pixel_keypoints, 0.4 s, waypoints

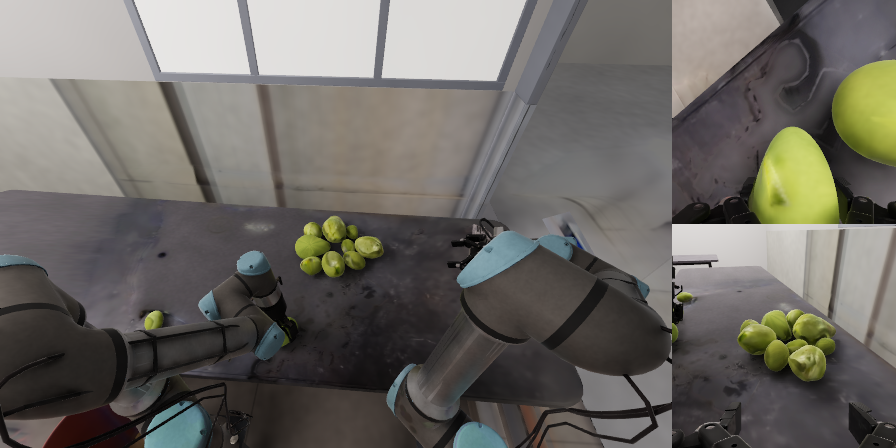R 368 97 971, -82 9 57, 38 -66 65, 87. L -159 344 945, 18 79 58, -74 -28 61, 65. Camera 949, 1 -70 -71

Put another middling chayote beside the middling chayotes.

R654543500 L439627500440651507461676493
